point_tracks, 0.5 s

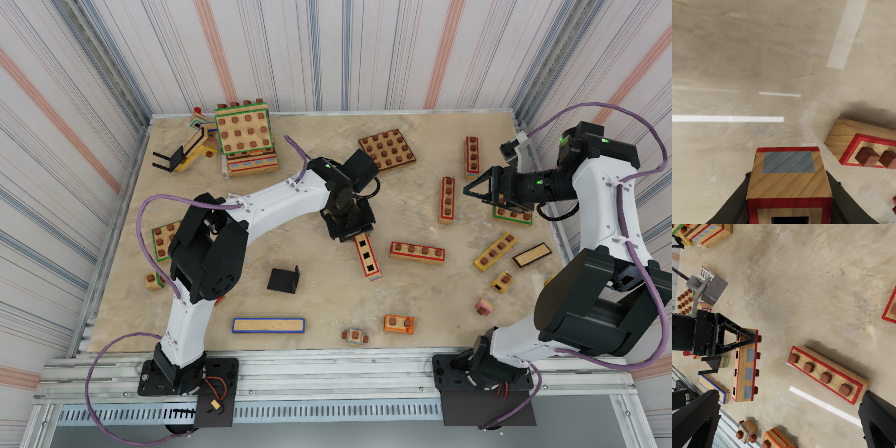R 285 -58 751, -66 6 75, 75 17 64, 71. L 58 27 873, 35 46 81, 91 -38 -18, 31. Camera 845, -1 -49 -87
0: (542.3, 186.7, 0.661)
1: (466.4, 189.8, 0.722)
2: (489.1, 199.7, 0.780)
10: (343.6, 210.0, 0.775)
11: (371.0, 231.3, 0.868)
12: (350.9, 239.5, 0.877)

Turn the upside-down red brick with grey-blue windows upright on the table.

0: (542.3, 186.8, 0.661)
1: (466.4, 189.8, 0.722)
2: (489.0, 199.7, 0.780)
10: (328.7, 191.3, 0.729)
11: (370.4, 210.4, 0.803)
12: (363.1, 212.8, 0.816)
